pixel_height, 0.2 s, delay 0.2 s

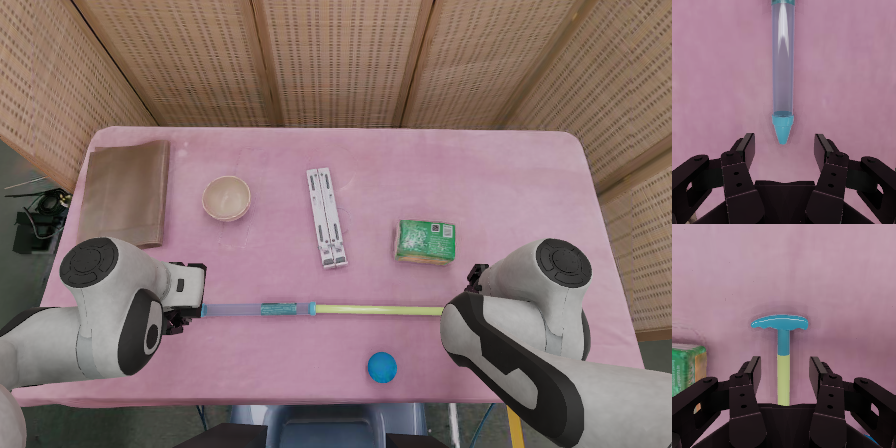R 295 768 124, 0 100 0, -2 0 -100, 44. L -298 766 124, 0 100 0, 1 0 -100, 54. Camera 877, 1 93 37, 100 -2 0

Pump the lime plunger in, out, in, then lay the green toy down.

R470305105500500500501 L187305107500500500501
